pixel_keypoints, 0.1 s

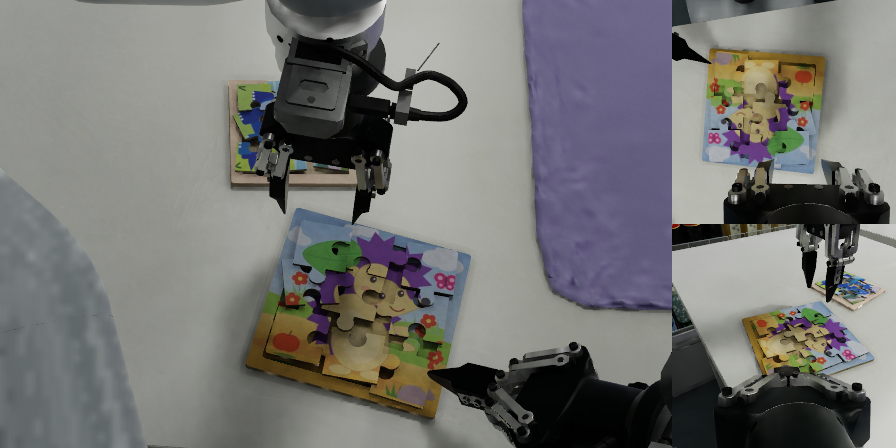R 75 113 906, -74 -12 66, 55 -68 49, 0. L -13 -11 955, -6 53 84, -99 -16 3, 53. Camera 851, 11 -52 -85

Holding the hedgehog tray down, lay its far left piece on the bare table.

R742783505596745504609715504 L497349505445475504530497504
